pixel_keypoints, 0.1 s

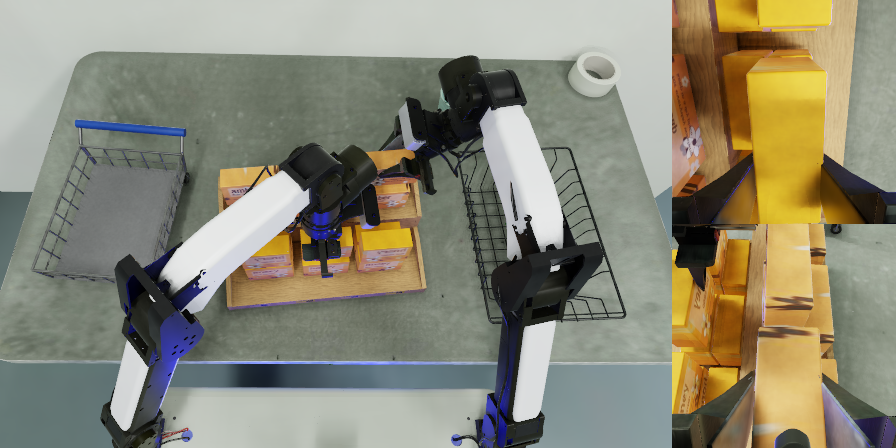R 81 -102 782, -71 32 63, -10 -93 35, 34. L -31 29 792, -5 36 93, 11 93 -35, 33. Camera 883, 3 -43 -90

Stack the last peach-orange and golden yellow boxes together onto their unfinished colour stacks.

R606366499548427501545397495 L484485501484540504482508498
